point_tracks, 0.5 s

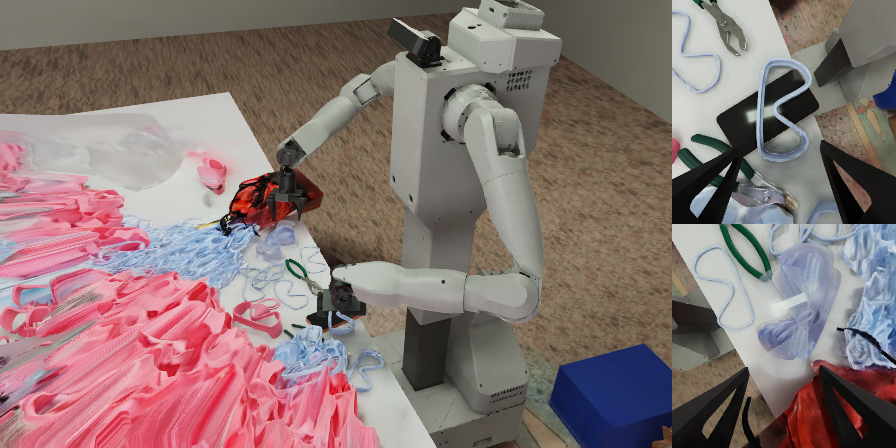R -168 -25 2231, -4 96 27, -99 -7 9, 83. L 16 252 1870, 1 51 86, 100 1 -2, 89. Camera 1325, 0 -83 -56
0: (287.2, 182.1, 2.198)
1: (301.4, 217.7, 2.226)
2: (271.6, 215.6, 2.236)
10: (341.5, 295.1, 1.767)
11: (360.8, 312.7, 1.870)
12: (322.4, 312.4, 1.871)

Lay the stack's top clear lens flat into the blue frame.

0: (286.9, 183.4, 2.196)
1: (301.6, 219.1, 2.219)
2: (271.2, 217.6, 2.227)
10: (339.7, 298.7, 1.773)
11: (360.3, 316.6, 1.872)
12: (322.4, 314.6, 1.881)
